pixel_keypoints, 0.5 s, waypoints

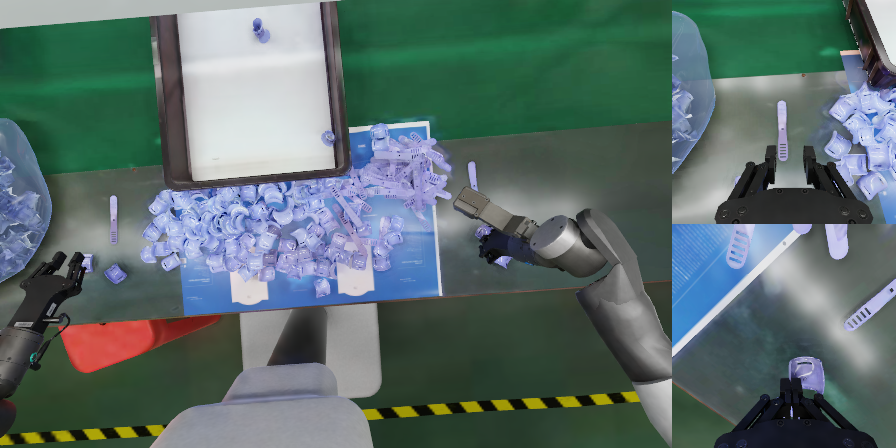R 312 34 730, -2 0 100, 58 -81 1, 1. L -486 63 633, 3 -78 63, 100 2 -2, 26. Camera 774, 1 0 -100

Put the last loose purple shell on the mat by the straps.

R675531540641536534651516534 L197645500249552500222551500
